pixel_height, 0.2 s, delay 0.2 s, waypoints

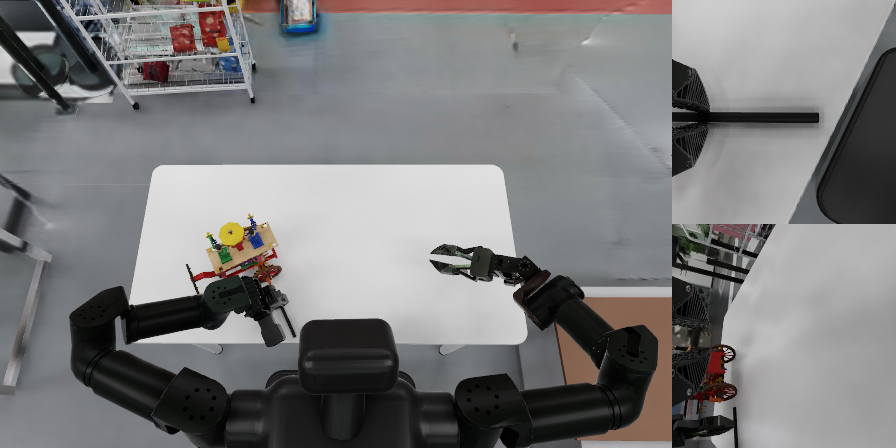R 260 1194 380, -81 49 30, -26 15 -95, 17. L -182 1327 274, 17 98 12, -88 21 -42, 10. Camera 1346, -1 93 37, 100 1 0

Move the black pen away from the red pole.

R433257152500500500499 L279305020499500500509
